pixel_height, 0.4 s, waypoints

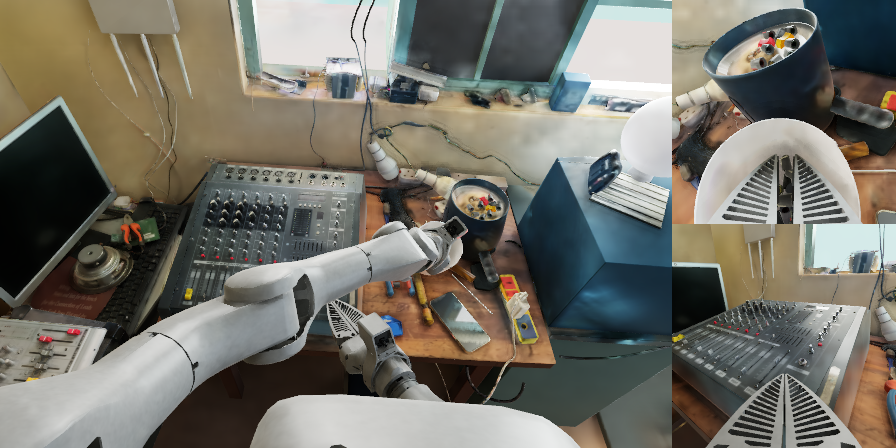R 16 771 457, -47 30 83, 87 0 49, 0. L 289 824 657, 40 70 60, 59 30 -75, 17. Camera 888, 2 75 66, 100 -3 0

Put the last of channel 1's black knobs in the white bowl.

R332306115499500500500 L444242149500500500504
